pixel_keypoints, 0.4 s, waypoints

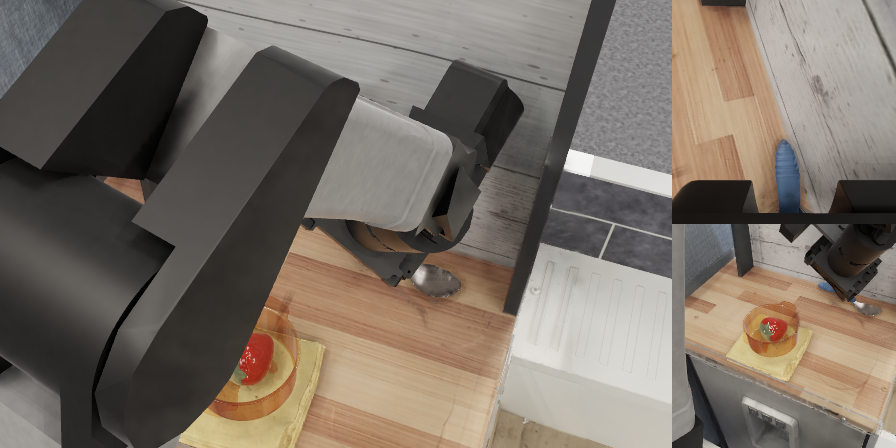R 44 21 720, -26 2 97, 59 -79 18, 15. Camera 595, 0 -62 -78

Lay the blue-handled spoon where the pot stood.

R589568490525587489538560488
